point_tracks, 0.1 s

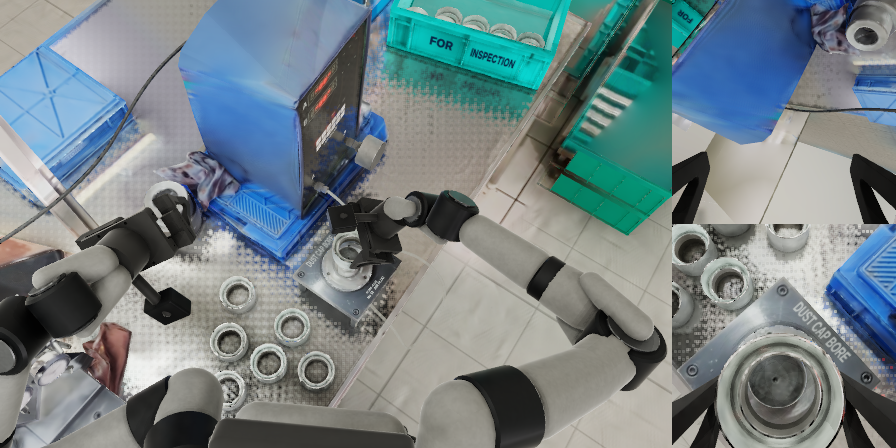R 28 43 1037, -56 48 67, -23 -87 43, 70. L -239 -8 747, 9 -42 90, -88 38 27, 89. Camera 1115, 1 -44 -90
0: (392.4, 215.6, 0.956)
1: (357.1, 269.6, 1.017)
2: (345.5, 226.2, 1.056)
10: (115.1, 262.1, 0.639)
11: (123.4, 233.7, 0.762)
12: (188.8, 202.0, 0.733)

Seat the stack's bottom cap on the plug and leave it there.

0: (389.5, 218.2, 0.956)
1: (351.9, 262.3, 1.026)
2: (345.3, 238.7, 1.047)
